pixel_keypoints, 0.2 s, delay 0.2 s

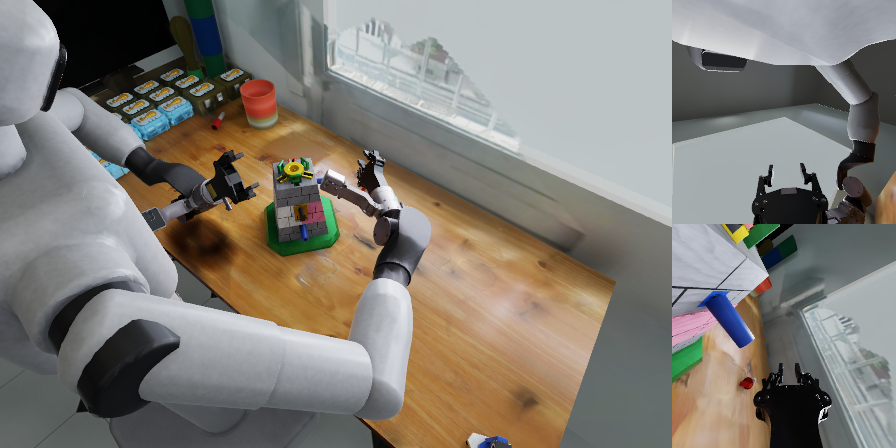R 72 -160 887, -21 -71 67, 44 -68 -59, 22. L -168 -92 644, 64 -18 -74, 43 89 16, 51. Camera 735, 0 -62 -78

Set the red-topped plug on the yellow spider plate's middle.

R544446506525420516529394510 L376457530418451556403396575
